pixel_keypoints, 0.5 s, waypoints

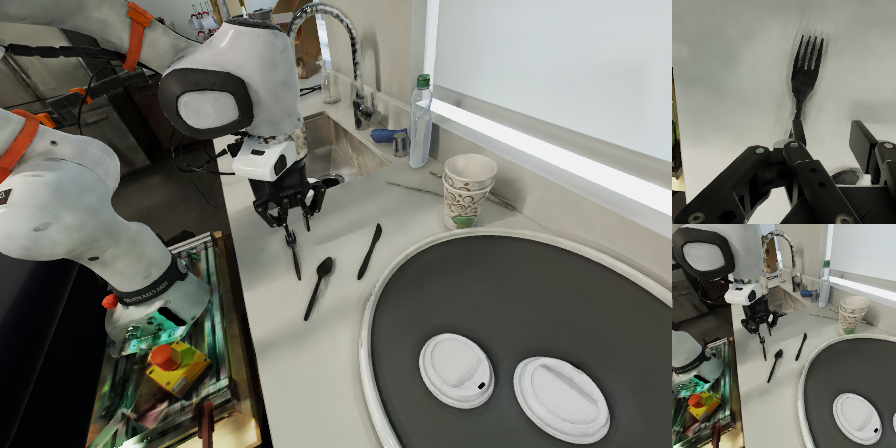R -80 9 562, 5 74 67, 90 -32 28, 38. Camera 435, -15 -72 -67

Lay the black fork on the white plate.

R440447464439526475465517461
